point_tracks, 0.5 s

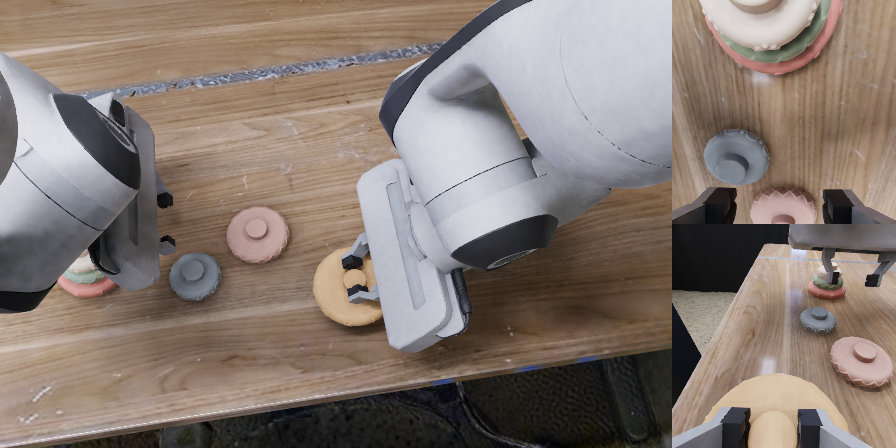R 22 58 790, -73 42 55, -17 -88 45, 26. L -196 -3 825, 38 40 83, -15 -86 48, 48. Camera 797, 0 -48 -88
0: (444.6, 231.6, 0.725)
1: (359.5, 296.1, 0.780)
2: (352.0, 257.8, 0.801)
10: (94.7, 173.0, 0.725)
11: (162.8, 195.9, 0.842)
12: (165.1, 247.2, 0.809)

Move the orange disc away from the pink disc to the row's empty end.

0: (598.3, 177.8, 0.752)
1: (505.1, 243.1, 0.806)
2: (495.3, 212.0, 0.825)
10: (180.9, 159.7, 0.728)
11: (234.8, 185.0, 0.845)
12: (240.9, 233.9, 0.813)
